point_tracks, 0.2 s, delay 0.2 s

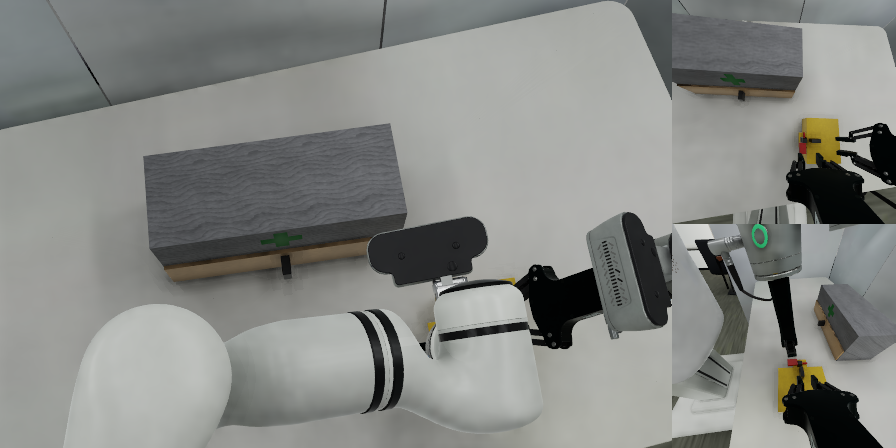R 188 105 803, -64 35 69, -15 -93 33, 19. L 117 134 781, 7 18 98, 98 -19 -3, 27. Camera 900, 0 -33 -94
0: (605.1, 288.3, 0.721)
1: (511.8, 338.0, 0.797)
2: (503.4, 302.9, 0.810)
10: (456.5, 348.5, 0.663)
11: (467.7, 346.2, 0.780)
12: (424.3, 354.3, 0.781)

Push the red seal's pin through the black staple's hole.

done
